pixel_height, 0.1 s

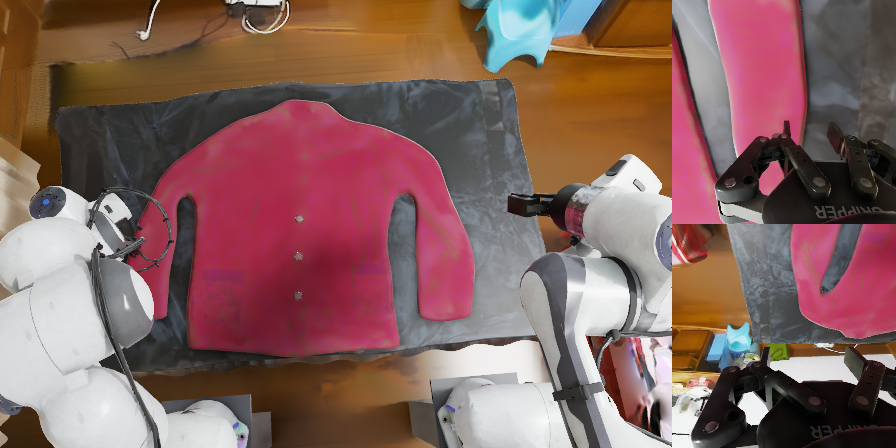R 350 812 316, -5 87 49, -100 -3 -6, 88. L -515 1177 317, 0 100 0, -100 0 8, 50. Camera 1223, 0 95 31, 100 0 0

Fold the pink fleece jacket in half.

L126253030499500500501
